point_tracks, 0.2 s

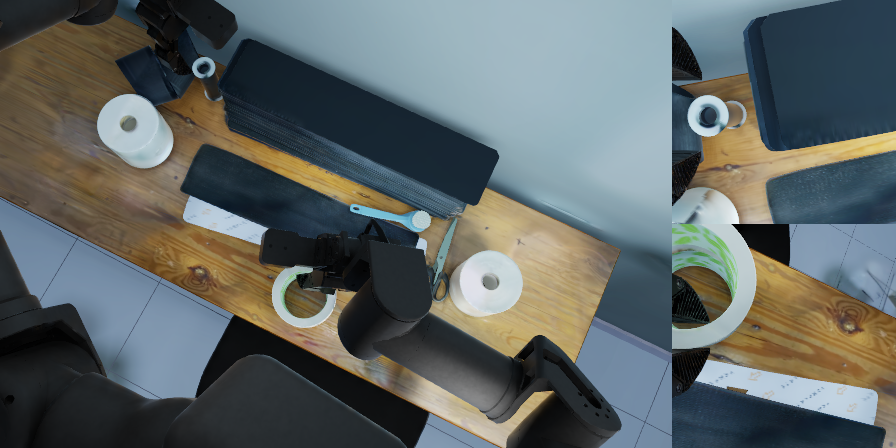R -50 76 1051, -37 14 92, 10 -98 19, 19. L -233 -286 1050, 7 24 97, -60 79 -15, 55. Camera 1133, 0 -19 -98
0: (332.7, 263.5, 0.941)
1: (305.0, 281.0, 1.048)
2: (307.6, 257.9, 1.055)
10: (172.6, 11.5, 0.934)
11: (181.6, 69.4, 1.044)
12: (210.0, 35.8, 1.056)

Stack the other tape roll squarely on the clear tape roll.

0: (332.0, 263.1, 0.942)
1: (305.0, 275.1, 1.051)
2: (306.3, 263.2, 1.054)
10: (176.7, 19.4, 0.953)
11: (184.4, 76.6, 1.063)
12: (213.7, 41.2, 1.075)
